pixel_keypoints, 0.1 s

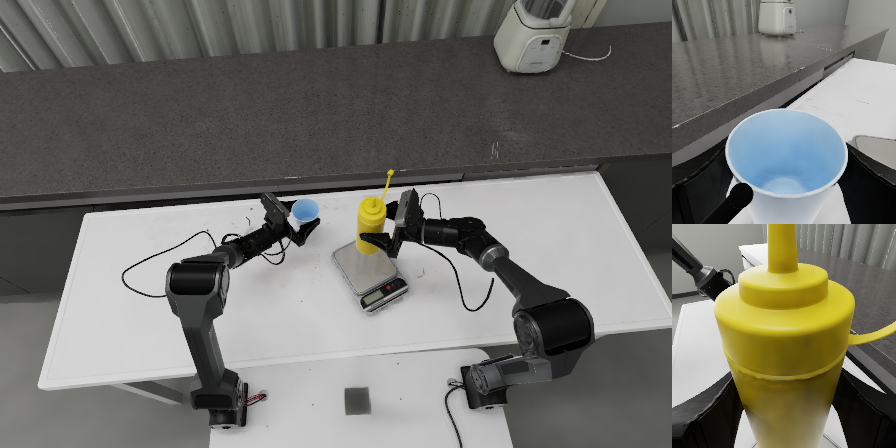R 75 0 896, -92 -11 38, 30 -82 49, 62. L -79 -30 1054, 75 -44 50, 64 66 -39, 72. Camera 1018, -1 -51 -86

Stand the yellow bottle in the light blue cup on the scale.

R586505497529513503538476497 L434514500481498502462469498
